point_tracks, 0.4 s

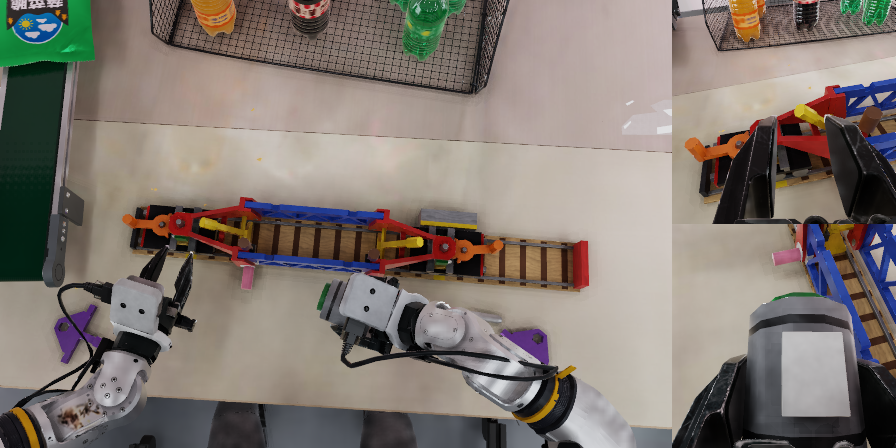R 13 103 745, -67 -7 74, 36 -90 24, 52. L -195 41 727, 24 -83 50, 96 27 -1, 26. Camera 850, 0 -26 -97
0: (419.9, 324.3, 0.656)
1: (336.0, 333.1, 0.737)
2: (356.2, 279.3, 0.754)
10: (136.1, 349.5, 0.666)
11: (194.3, 262.8, 0.726)
12: (158.3, 252.6, 0.727)

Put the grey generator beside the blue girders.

0: (367.3, 324.0, 0.707)
1: (299.7, 336.1, 0.788)
2: (302.4, 312.7, 0.796)
10: (136.2, 349.6, 0.666)
11: (194.6, 262.8, 0.727)
12: (158.1, 252.5, 0.727)
